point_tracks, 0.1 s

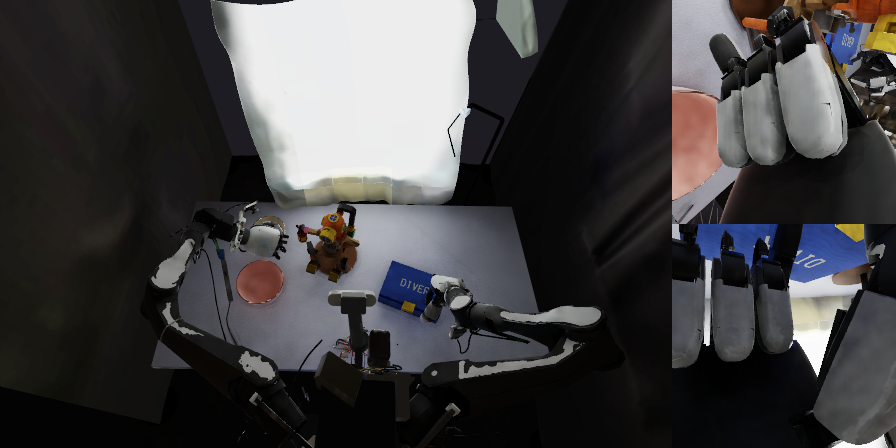R 269 257 1145, -64 48 60, -32 54 -78, 46, tips 32 109 76, 35 38 82, 22 77 10, 38 76 -3, 52 74 -17. L -212 45 1232, -5 30 95, 94 33 -6, 60, tips 30 -111 77, 31 -25 80, 21 -71 12, 36 -70 -1, 51 -70 -13. Camera 1200, -2 -53 -85
0: (460.7, 295.9, 1.073)
1: (428.5, 303.2, 1.170)
2: (425.3, 319.0, 1.119)
3: (0.032, 0.109, 0.076)
4: (0.035, 0.038, 0.082)
5: (0.022, 0.077, 0.010)
6: (0.038, 0.076, -0.003)
7: (0.052, 0.074, -0.017)
10: (264.3, 227.0, 1.117)
11: (281.0, 242.3, 1.229)
12: (257.5, 234.0, 1.234)
13: (0.030, -0.111, 0.077)
14: (0.031, -0.025, 0.080)
15: (0.021, -0.071, 0.012)
16: (0.036, -0.070, -0.001)
17: (0.051, -0.070, -0.013)

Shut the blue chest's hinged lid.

0: (459.8, 298.1, 1.078)
1: (427.8, 305.8, 1.174)
2: (424.7, 320.7, 1.126)
10: (264.4, 226.9, 1.117)
11: (281.9, 242.5, 1.229)
12: (256.7, 233.7, 1.234)
14: (0.032, -0.026, 0.080)
